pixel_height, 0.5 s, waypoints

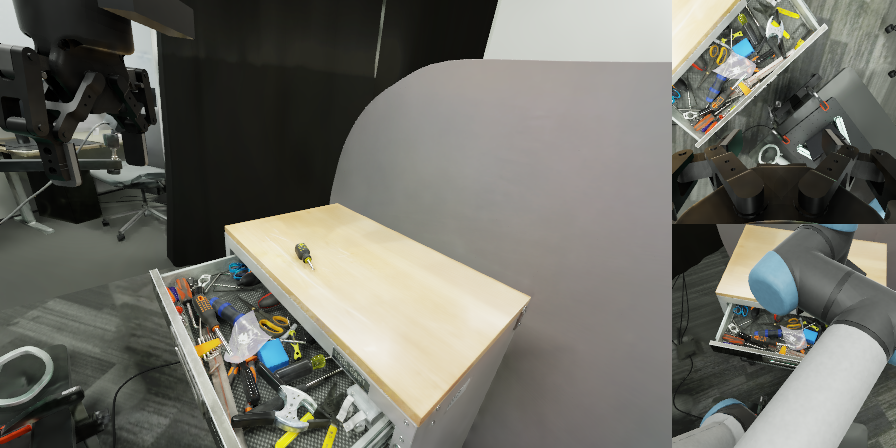R -229 85 288, -3 100 -2, -2 -2 -100, 85. Camera 383, 4 40 91, 100 -9 0

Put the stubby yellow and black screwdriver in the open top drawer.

R156167295500514500500
